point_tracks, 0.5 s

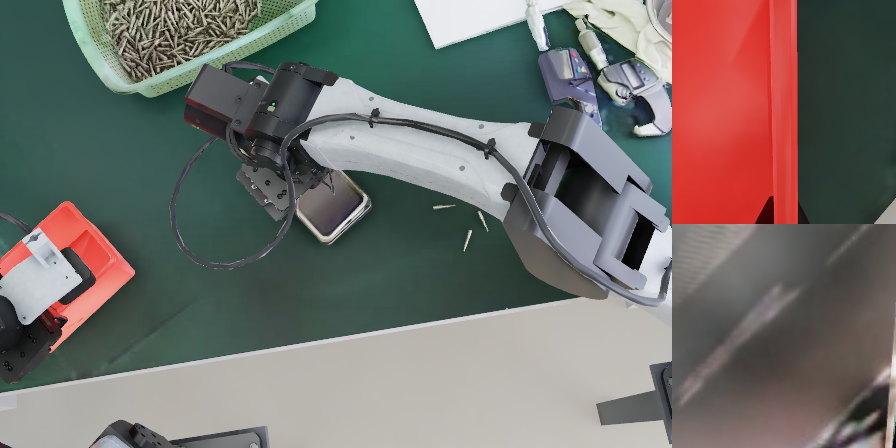R -41 -60 880, -1 11 99, 74 -67 8, 74. L -305 105 831, 28 7 96, 69 68 -25, 3. Camera 839, -13 -27 -95
0: (295.5, 150.5, 0.761)
1: (269.8, 198.7, 0.876)
2: (330.3, 144.4, 0.884)
10: (-26.0, 326.5, 0.716)
11: (60.8, 328.0, 0.828)
12: (48.4, 313.1, 0.834)

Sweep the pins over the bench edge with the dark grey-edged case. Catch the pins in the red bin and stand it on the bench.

0: (294.7, 142.7, 0.744)
1: (273.3, 188.7, 0.860)
2: (324.3, 141.6, 0.867)
10: (-36.8, 323.3, 0.702)
11: (52.1, 324.4, 0.814)
12: (41.0, 310.9, 0.819)
